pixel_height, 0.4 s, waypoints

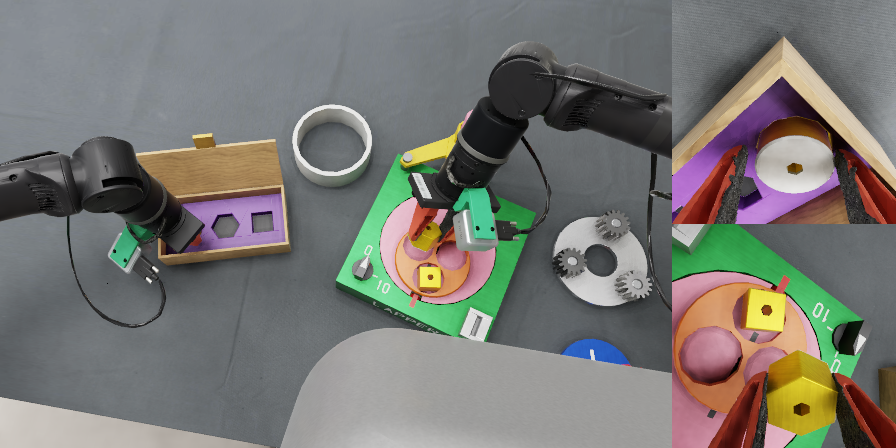R 121 664 213, -30 85 -44, -93 -36 -6, 35. L -224 751 244, 6 100 8, -78 0 62, 47. Camera 787, 0 95 32, 100 0 0

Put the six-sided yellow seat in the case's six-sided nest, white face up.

R433223139441561501486 L179218066499498500499
